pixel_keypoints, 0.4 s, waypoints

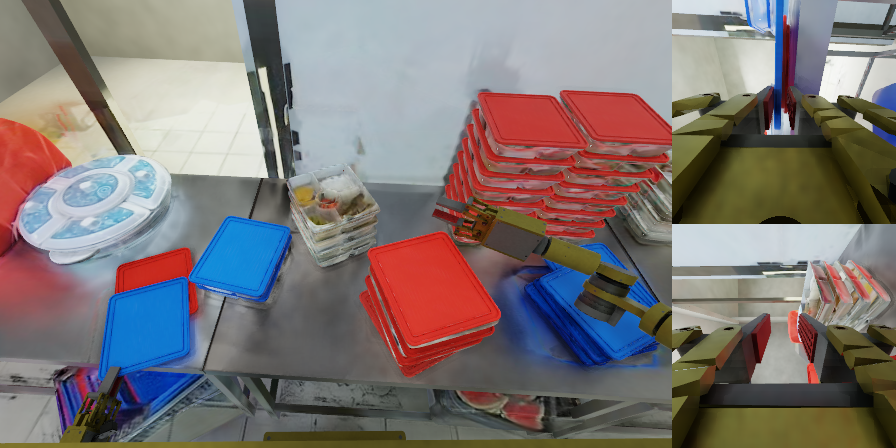R 242 -35 732, -87 -38 33, 0 66 75, 31. L -512 352 743, 3 -75 65, 1 66 76, 15. Base. Head 0 49. Camera 810, 0 -65 -76

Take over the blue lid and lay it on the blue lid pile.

R659507500608463496602489503 L253816499283726492278722506 B500500500 E500500
